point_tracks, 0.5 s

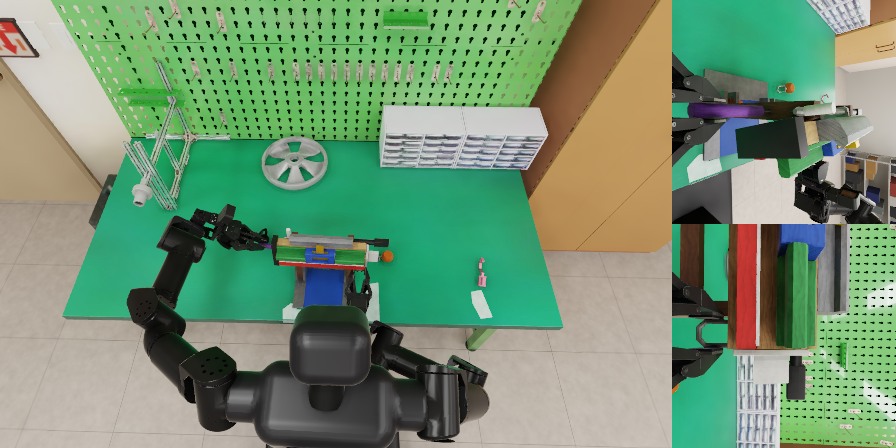R 78 157 1369, 6 -87 49, 100 5 -4, 31. L -249 68 1378, 86 32 40, -6 84 -54, 16. Camera 1428, 0 -54 -84
0: (358.1, 306.2, 1.310)
1: (351.7, 270.9, 1.370)
2: (367.1, 271.7, 1.368)
10: (227.0, 233.2, 1.330)
11: (260.7, 249.1, 1.368)
12: (262.5, 239.8, 1.387)

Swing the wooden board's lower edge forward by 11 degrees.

0: (358.0, 306.1, 1.309)
1: (349.5, 270.6, 1.369)
2: (369.2, 271.6, 1.367)
10: (229.2, 233.2, 1.329)
11: (263.0, 248.5, 1.368)
12: (264.6, 240.5, 1.384)
